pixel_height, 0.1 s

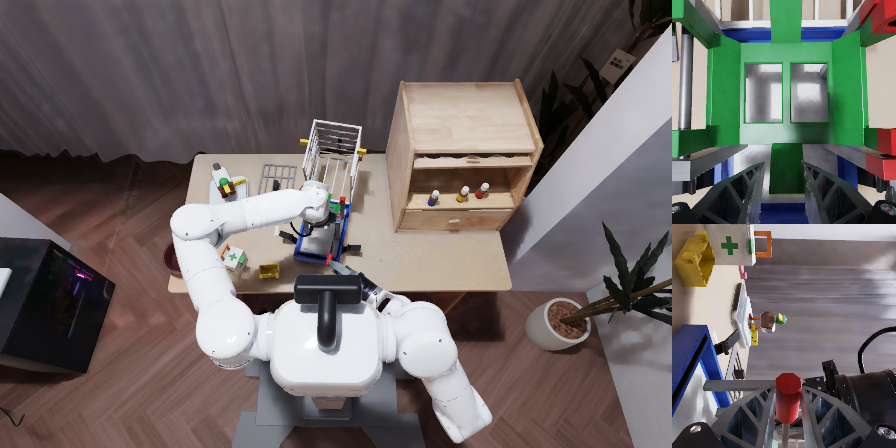R 2 1130 471, -79 -1 62, 0 -100 -1, 15. L -38 1141 620, 6 97 25, 98 -1 -20, 22. Camera 1274, 1 88 48, 100 -1 0

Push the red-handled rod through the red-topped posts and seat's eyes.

R332263144500500500485 L321226123500500500478
